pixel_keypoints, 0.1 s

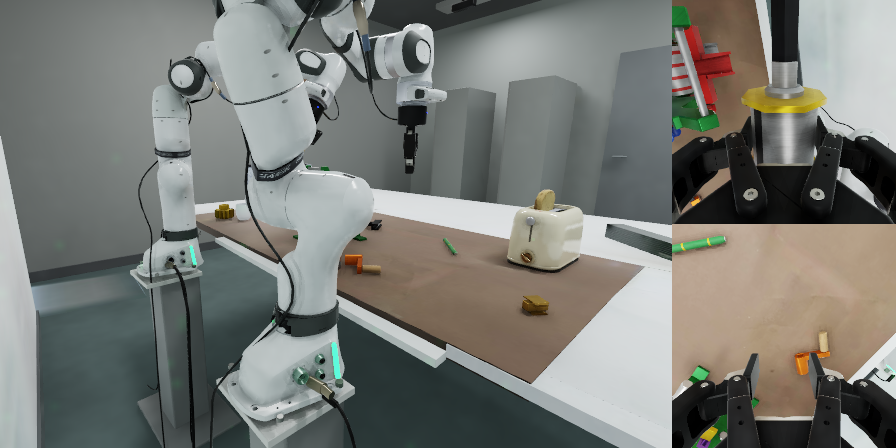R 200 -148 932, 0 98 22, -27 21 -94, 48. L -144 -269 1167, -45 89 -13, -72 -44 -53, 57. Camera 327, 0 -98 -22

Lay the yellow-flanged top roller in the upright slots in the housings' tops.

R575350500574417496572420504 L487342514465377515473386498
